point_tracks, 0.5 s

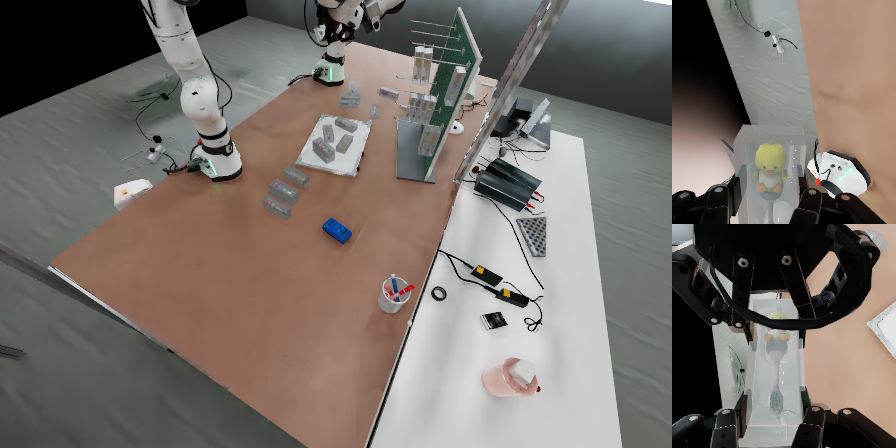R -58 -780 1087, -38 -17 91, 41 85 33, 45. L -28 -810 1136, -86 26 43, 42 85 32, 46. Camera 876, 6 -60 -80
0: (332.5, 16.5, 0.978)
1: (318.3, 23.7, 1.077)
2: (325.3, 41.1, 1.098)
10: (354.5, 16.7, 1.084)
11: (332.6, 41.8, 1.146)
12: (326.0, 25.1, 1.125)

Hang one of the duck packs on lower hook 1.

0: (332.7, 16.5, 0.978)
1: (316.8, 19.5, 1.072)
2: (327.0, 45.1, 1.103)
10: (354.2, 16.6, 1.083)
11: (330.4, 36.7, 1.140)
12: (327.8, 30.2, 1.131)
